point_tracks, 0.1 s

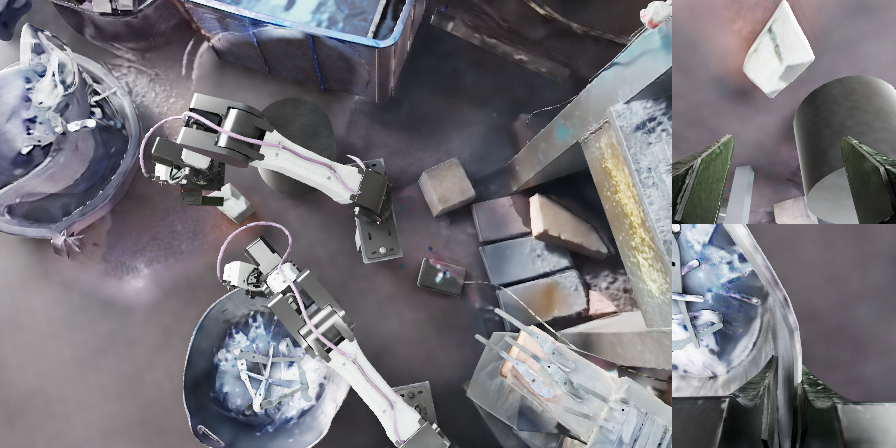R -156 169 1411, -39 27 88, 7 -94 32, 12. L -292 -101 1391, -18 17 97, 1 -99 17, 87. Camera 1571, 0 -19 -98
0: (289.2, 282.7, 1.305)
1: (273.6, 297.3, 1.406)
2: (275.0, 284.8, 1.416)
10: (217.8, 171.2, 1.275)
11: (219.8, 162.8, 1.401)
12: (217.9, 204.6, 1.382)

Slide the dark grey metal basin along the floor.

0: (287.0, 271.6, 1.296)
1: (270.0, 280.7, 1.400)
2: (270.7, 272.8, 1.404)
